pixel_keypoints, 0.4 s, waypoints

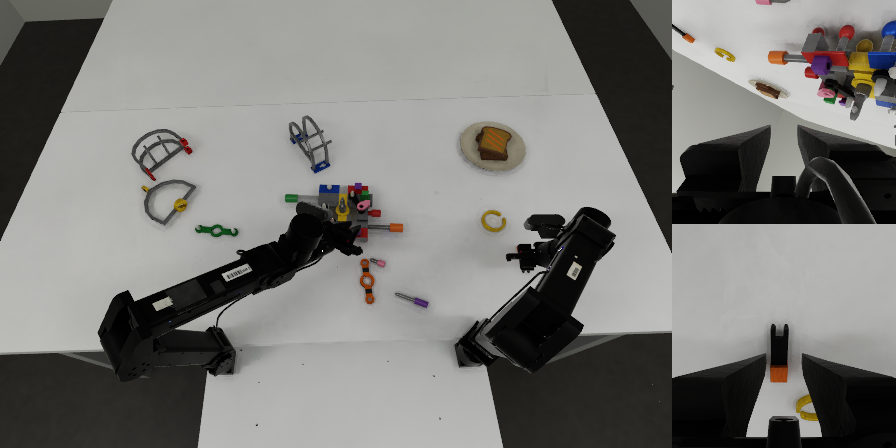R 469 92 929, 1 24 97, -100 0 1, 32. L 37 7 870, 69 -32 65, -73 -31 61, 26. Camera 908, -2 -49 -87

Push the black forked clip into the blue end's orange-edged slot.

R713549535701561530677561531 L478533500510501498523509502
